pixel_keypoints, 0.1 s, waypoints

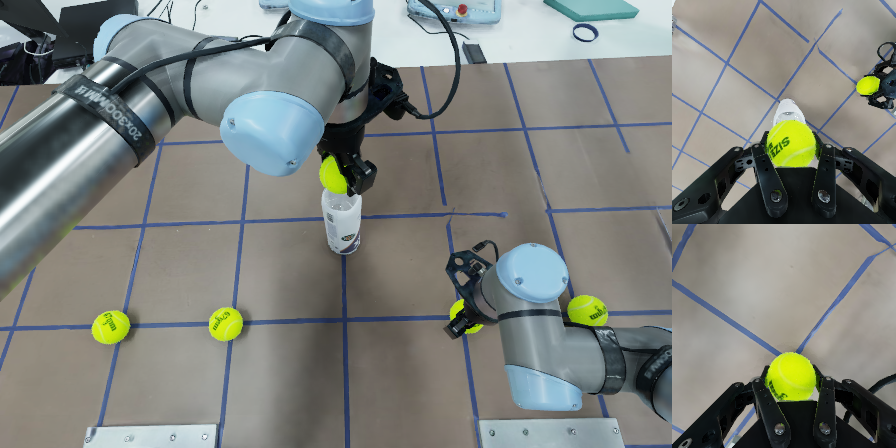R 263 188 740, 4 41 91, 79 -57 22, 67. L 8 -78 603, 4 41 91, 60 72 -35, 65. Camera 791, -4 -41 -91

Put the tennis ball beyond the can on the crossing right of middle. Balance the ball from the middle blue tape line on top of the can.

R647619503621648508636627496 L503360500513444512496417488
